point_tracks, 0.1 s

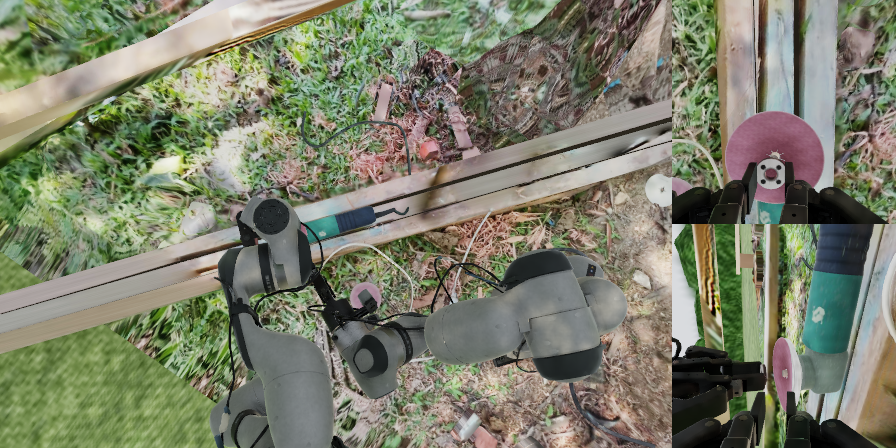R -63 111 1287, -50 -78 37, 15 35 93, 21. L -121 28 1290, -1 12 99, -26 -96 11, 26. Camera 1507, 0 -11 -99
0: (334.5, 307.9, 1.242)
1: (309.5, 265.7, 1.268)
2: (312.7, 270.0, 1.306)
10: (284.0, 230.1, 1.171)
11: (286.2, 226.5, 1.292)
12: (290.7, 243.9, 1.287)

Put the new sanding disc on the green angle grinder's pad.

0: (338.2, 309.2, 1.237)
1: (312.8, 266.5, 1.260)
2: (316.4, 271.5, 1.304)
10: (284.9, 230.3, 1.188)
11: (287.9, 231.6, 1.308)
12: (289.9, 239.0, 1.306)
